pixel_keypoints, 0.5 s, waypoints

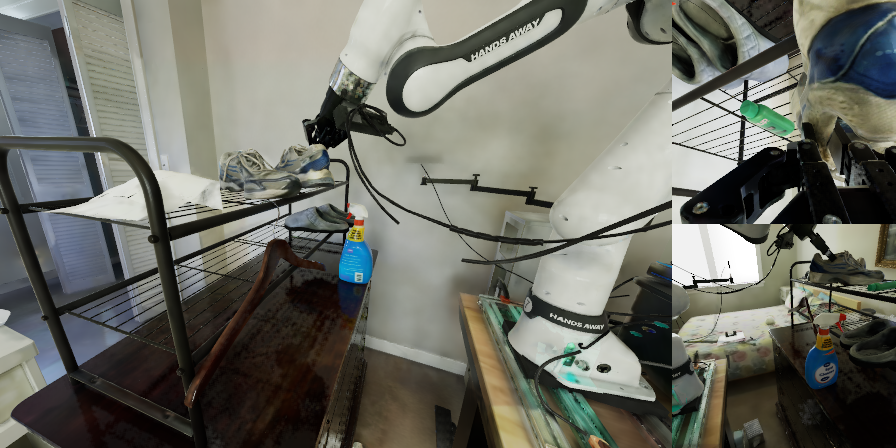R -54 -190 586, -45 53 72, -80 12 -59, 16. Camera 405, 4 -96 -28

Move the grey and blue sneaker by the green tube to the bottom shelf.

R506320495488382489482381505
